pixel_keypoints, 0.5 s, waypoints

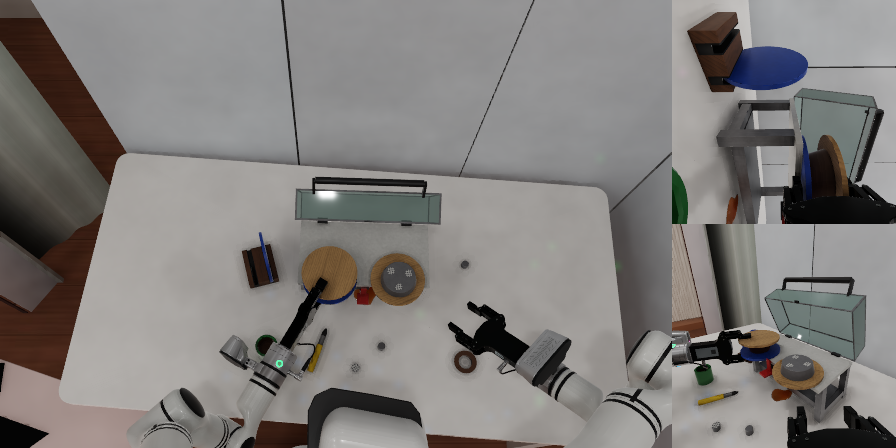R 249 183 1156, -64 -42 64, 71 -65 28, 50. L -31 133 1201, 50 -80 35, 1 -39 -92, 49. Camera 1284, 1 -39 -92

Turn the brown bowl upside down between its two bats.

R679693500615662499640621501 L454675500485591503485605497
